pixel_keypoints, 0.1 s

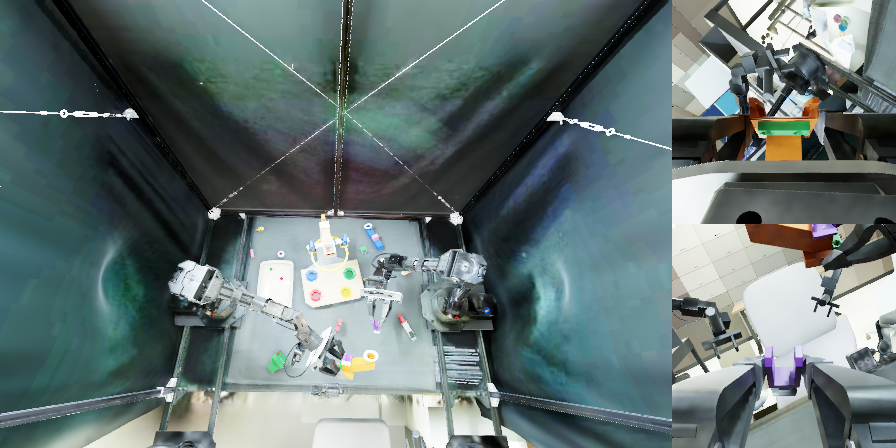R 143 344 985, -23 85 -46, -91 -2 42, 23. L 27 448 867, 67 74 5, 28 -31 91, 47. Camera 1240, 2 -44 -90

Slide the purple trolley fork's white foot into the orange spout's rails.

R542592508540639498535638486 L483675500509712478508721524
